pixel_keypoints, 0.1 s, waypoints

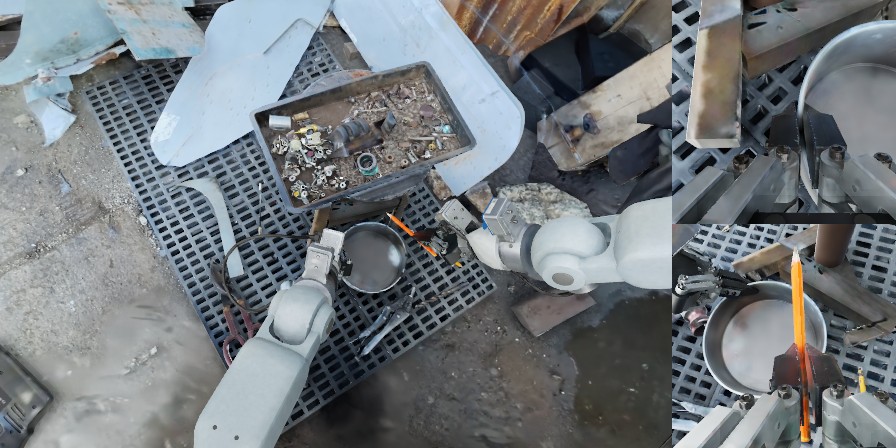R 153 23 879, -57 -5 82, 59 -73 36, 6. L 7 42 994, 20 -34 92, 97 22 -13, 5. Camera 1006, 13 -34 -93

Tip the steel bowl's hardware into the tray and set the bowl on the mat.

R621532523570529523575518520 L491568519508533517500530516
